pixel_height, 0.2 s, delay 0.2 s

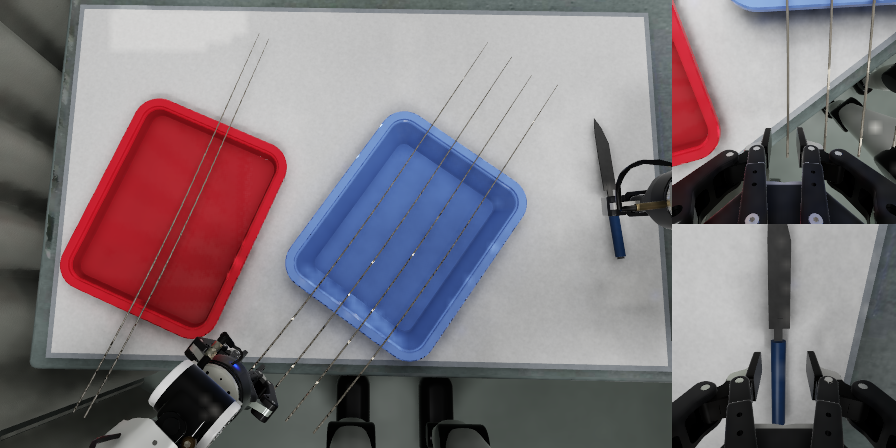R 429 800 151, -1 99 15, 100 -1 9, 43. L -128 769 -83, 11 99 10, 77 -2 -63, 29. Camera 837, -1 99 15, 100 1 0

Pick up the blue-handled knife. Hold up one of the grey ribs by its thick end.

R620205027500499500499 L249365068500500500499
